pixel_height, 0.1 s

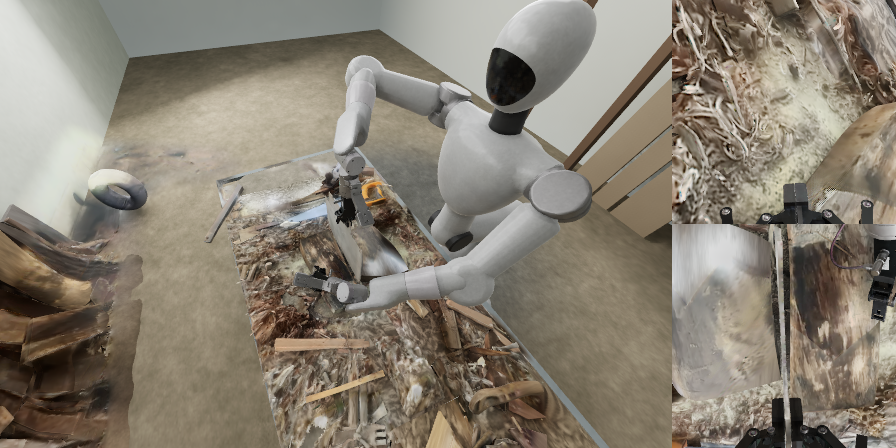R 46 703 572, 4 100 -8, -92 0 -39, 3. L -87 927 485, -57 62 54, 20 -54 82, 0. Camera 954, 0 78 63, 100 -1 0

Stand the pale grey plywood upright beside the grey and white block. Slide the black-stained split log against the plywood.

R349226236500499500497 L314277020500501498500
